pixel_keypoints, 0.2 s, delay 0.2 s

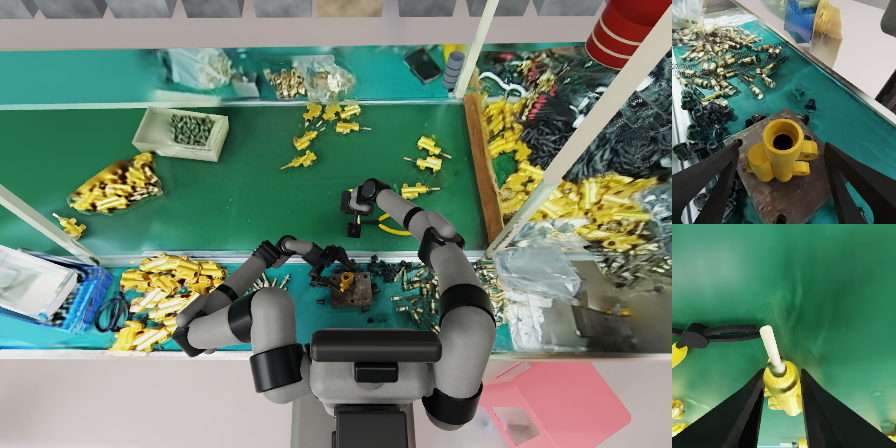R 73 -51 1352, 7 17 98, -99 -12 9, 29. L 25 155 1179, 78 61 13, -52 76 -39, 71. Camera 1196, -1 -46 -89

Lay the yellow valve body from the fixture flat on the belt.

R520465500532479500509475500 L476544499506588509512574490
